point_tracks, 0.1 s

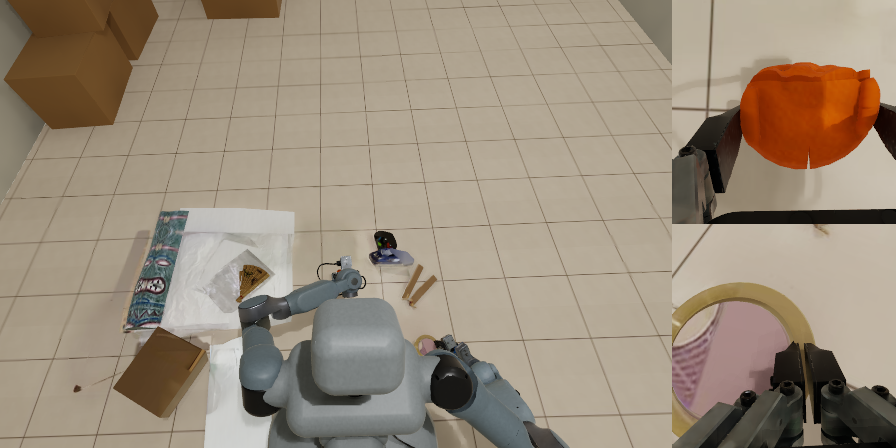R 415 495 1470, -30 -8 95, 86 -45 23, 4. L 40 227 1585, -3 6 100, 100 -9 3, 75. Camera 1609, -3 -51 -86
0: (452.3, 354.1, 1.356)
1: (432.4, 343.2, 1.467)
2: (437.0, 340.2, 1.473)
10: (346.4, 276.5, 1.465)
11: (355.2, 273.1, 1.586)
12: (334.5, 275.2, 1.583)

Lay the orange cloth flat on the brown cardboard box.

0: (448.0, 351.9, 1.360)
1: (428.8, 341.1, 1.472)
2: (432.5, 338.6, 1.477)
10: (342.3, 278.2, 1.443)
11: (351.5, 274.9, 1.564)
12: (331.1, 276.8, 1.562)
